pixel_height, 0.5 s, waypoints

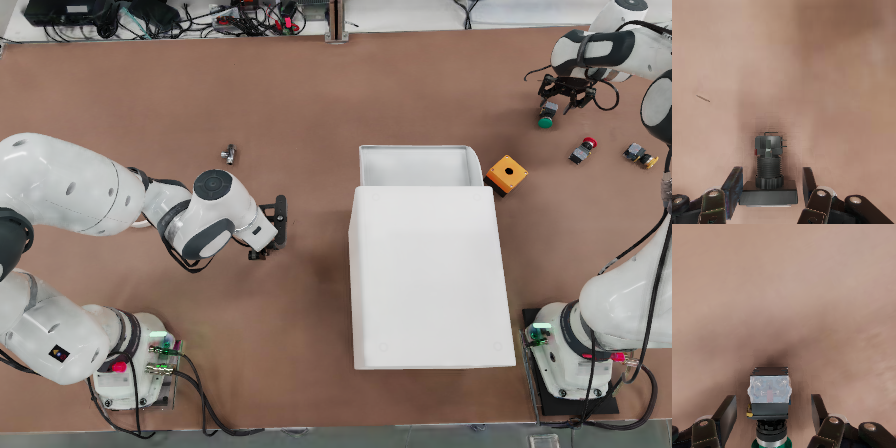R 633 997 751, 0 100 -2, 91 -1 -41, 62. L -206 998 329, 11 99 1, 3 0 -100, 50. Camera 1038, -2 93 36, 100 2 0

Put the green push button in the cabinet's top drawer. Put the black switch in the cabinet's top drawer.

R552108031502500500501 L270244020499499501501
